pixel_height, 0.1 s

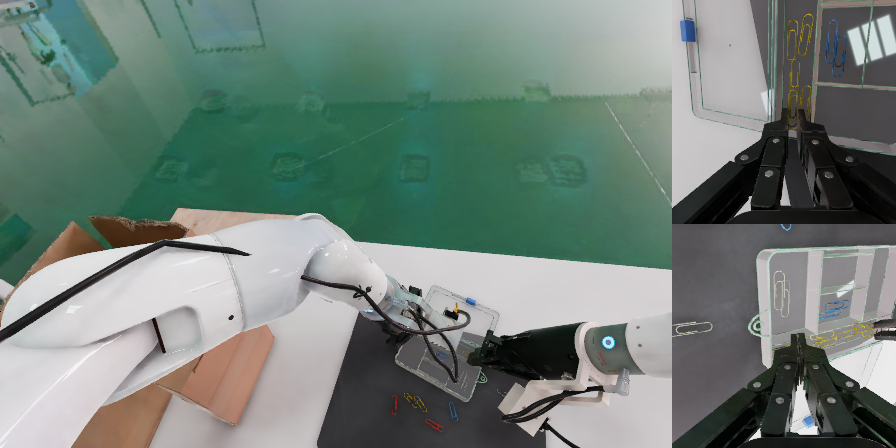R 177 677 222, -43 86 26, -73 -50 46, 0. L 84 681 292, 33 93 19, -47 33 -82, 7. Camera 713, -9 76 65, 99 12 0

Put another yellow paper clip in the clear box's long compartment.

R474360034500500500500 L419327028500500500512
